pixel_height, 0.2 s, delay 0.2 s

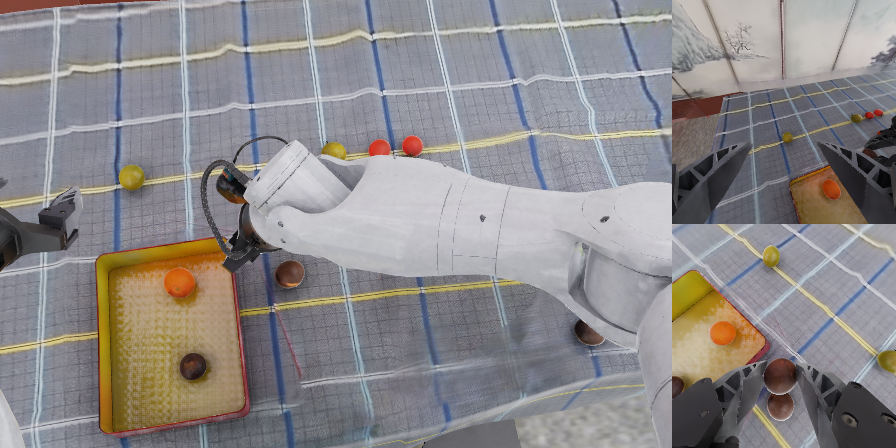R -107 824 345, -32 91 26, 62 0 79, 37. L -332 663 331, 11 59 80, 99 1 -14, 79. Camera 901, 0 92 40, 100 0 0

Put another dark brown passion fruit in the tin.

R194286087500499501495
